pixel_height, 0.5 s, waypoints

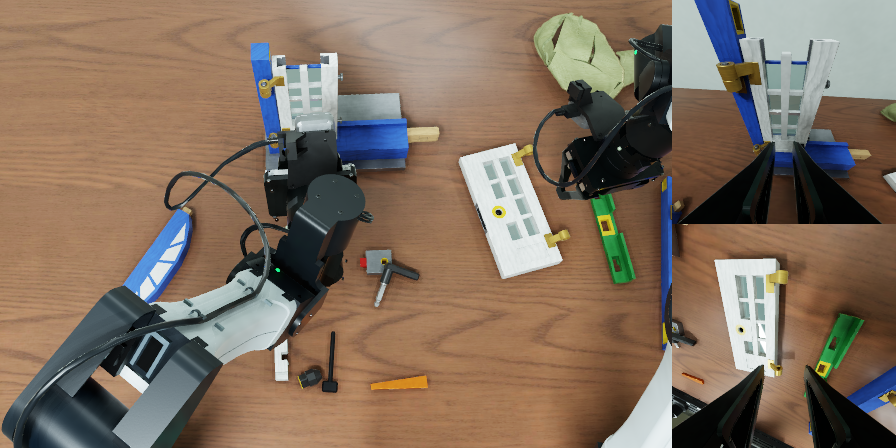R 310 820 350, -22 98 -1, 93 21 29, 40. L -33 752 382, -6 29 95, 100 0 7, 17. Camera 901, 0 94 34, 100 0 0

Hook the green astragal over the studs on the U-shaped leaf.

R611200071486513478501 L308140149500500500499
